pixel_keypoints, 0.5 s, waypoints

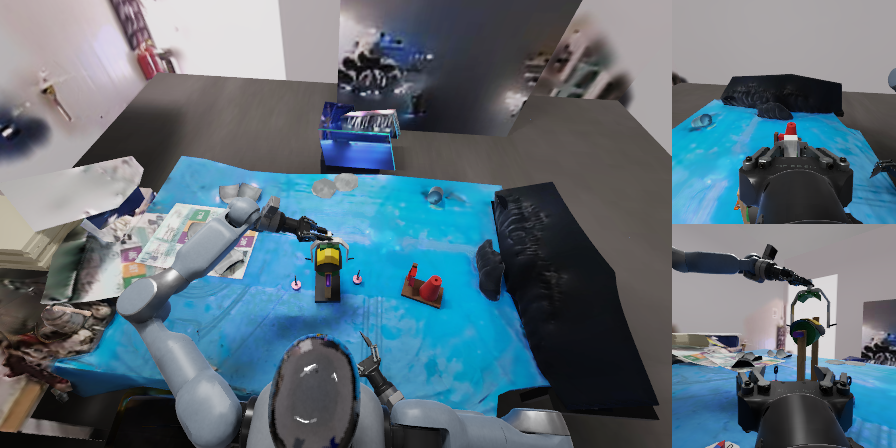R 52 396 1045, -53 -69 49, 85 -41 34, 76. L -19 43 1042, 90 26 36, 2 78 -63, 20. Camera 1242, 3 -62 -79

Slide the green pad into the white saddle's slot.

R535719500504681501525661498 L462507512495526516494516508
